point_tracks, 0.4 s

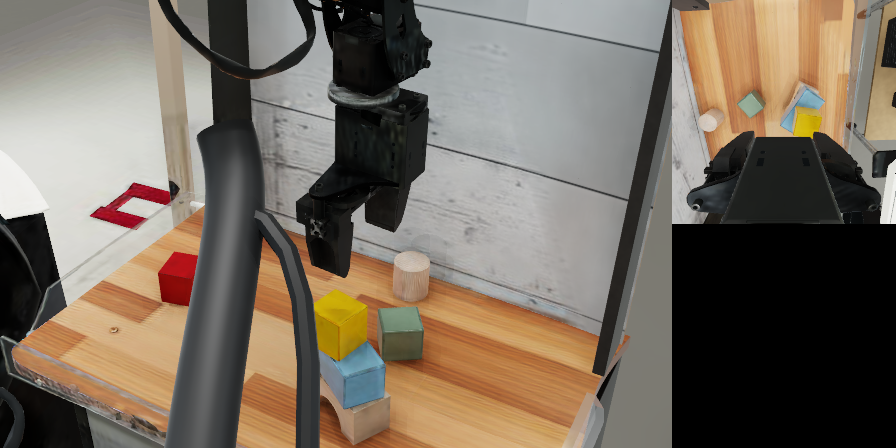R 14 5 555, -1 84 55, -54 46 -71, 55. Camera 436, 0 -84 -54
0: (363.2, 52.1, 0.489)
1: (388.4, 205.1, 0.582)
2: (326.1, 260.9, 0.529)

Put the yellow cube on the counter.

0: (344.2, 72.0, 0.476)
1: (378.8, 227.7, 0.566)
2: (301.4, 282.6, 0.516)
